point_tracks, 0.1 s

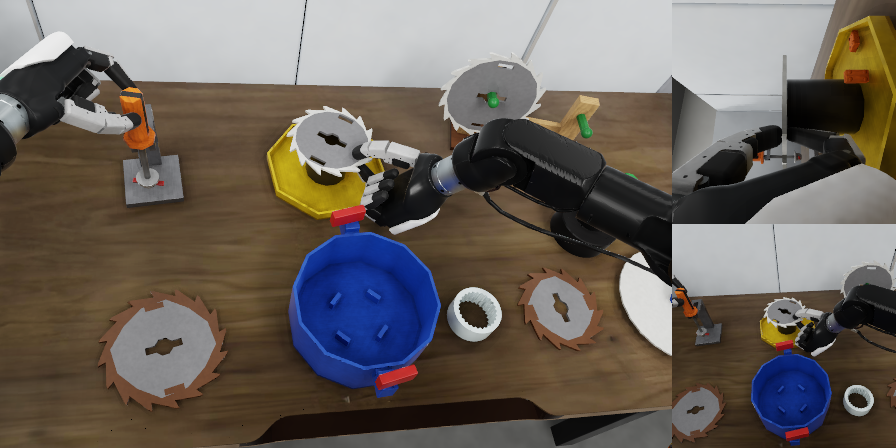R 27 -99 825, -84 -51 17, -14 52 84, 3, tips -5 132 176, -4 153 173, -14 122 115, -33 124 111, -52 127 109. L -239 -138 671, 70 18 69, -17 -90 40, 24, tips 9 122 179, 8 165 176, 17 124 114, 36 124 110, 55 128 108. Camera 724, 14 -52 -84
0: (426.8, 197.1, 0.805)
1: (355.8, 150.5, 0.816)
2: (353.1, 160.3, 0.835)
3: (-0.005, 0.132, 0.176)
4: (-0.004, 0.153, 0.173)
5: (-0.014, 0.122, 0.115)
6: (-0.033, 0.124, 0.111)
7: (-0.052, 0.127, 0.109)
10: (22.4, 69.0, 0.588)
11: (132.0, 91.3, 0.680)
12: (133.1, 121.9, 0.663)
13: (0.009, 0.122, 0.179)
14: (0.008, 0.165, 0.176)
15: (0.017, 0.124, 0.114)
16: (0.036, 0.124, 0.110)
17: (0.055, 0.128, 0.108)

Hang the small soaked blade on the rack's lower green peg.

0: (426.8, 196.8, 0.804)
1: (355.6, 150.9, 0.817)
2: (353.3, 159.5, 0.834)
10: (24.4, 61.0, 0.601)
11: (132.6, 90.8, 0.687)
12: (133.1, 104.5, 0.679)
